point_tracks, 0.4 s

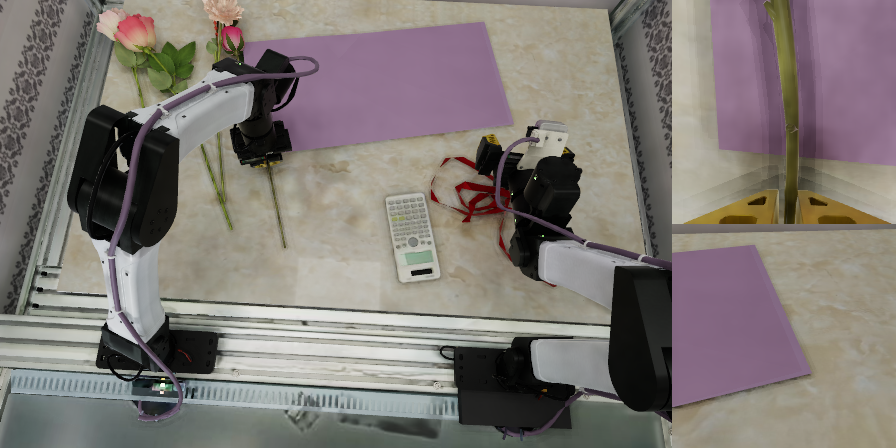R 329 -143 769, 14 -78 61, 99 14 -5, 93. L -136 -125 851, -1 31 95, 97 -22 9, 5. Camera 796, 1 -29 -96
0: (528.9, 193.3, 0.696)
1: (488.2, 140.1, 0.772)
2: (552.0, 148.4, 0.767)
10: (257.7, 129.3, 0.737)
11: (273.5, 159.6, 0.852)
12: (261.0, 162.2, 0.850)

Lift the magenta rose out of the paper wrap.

0: (528.9, 193.3, 0.696)
1: (488.2, 140.0, 0.772)
2: (552.0, 148.4, 0.766)
10: (261.1, 119.7, 0.680)
11: (276.4, 153.1, 0.795)
12: (265.8, 155.4, 0.793)
